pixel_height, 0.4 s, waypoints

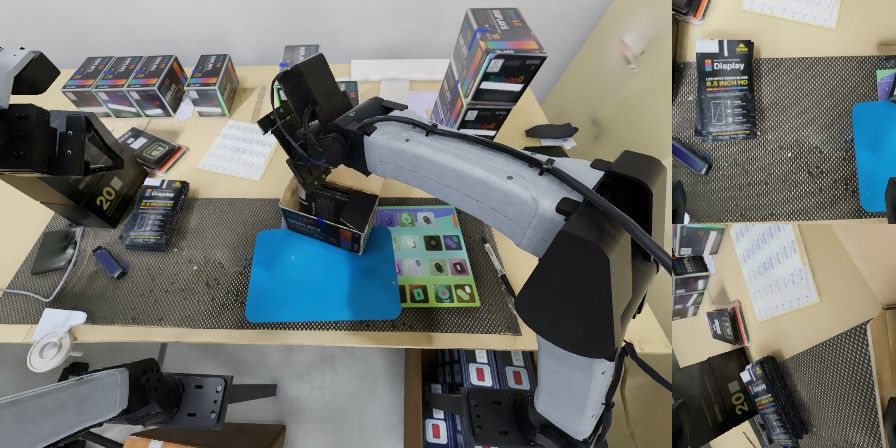R -112 376 383, -58 64 51, 48 77 -42, 98. L -347 251 251, 3 88 47, 100 -1 -4, 98. Camera 563, -3 86 51, 100 3 0

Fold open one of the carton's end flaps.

R274153173496504497501 L076161312
